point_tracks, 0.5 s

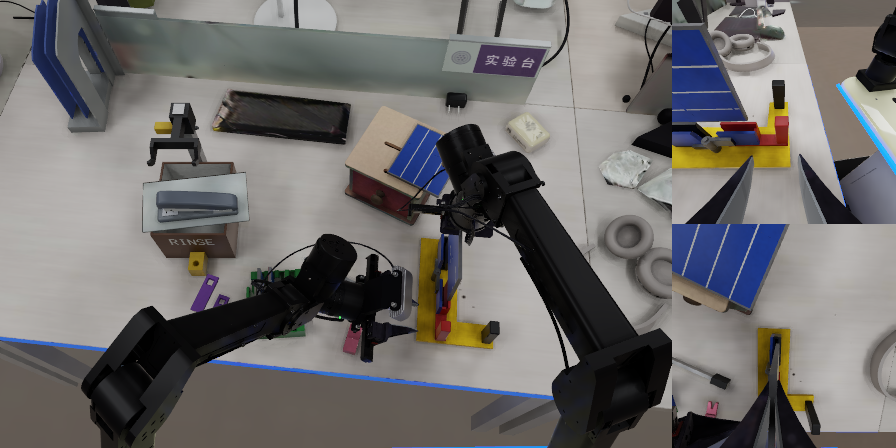R 196 2 891, 4 21 98, 99 9 -6, 5. L 119 148 898, 89 27 36, -9 89 -44, 42. Camera 953, -1 -44 -90
0: (474.8, 207.2, 0.774)
1: (451.3, 224.2, 0.892)
2: (467.4, 225.7, 0.890)
10: (343.8, 300.1, 0.855)
11: (409.8, 335.6, 0.885)
12: (411.1, 298.4, 0.912)

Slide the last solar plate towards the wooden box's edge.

0: (471.5, 208.4, 0.778)
1: (450.2, 225.4, 0.896)
2: (462.8, 226.6, 0.895)
10: (343.5, 301.4, 0.856)
11: (409.2, 338.2, 0.884)
12: (411.1, 300.9, 0.912)
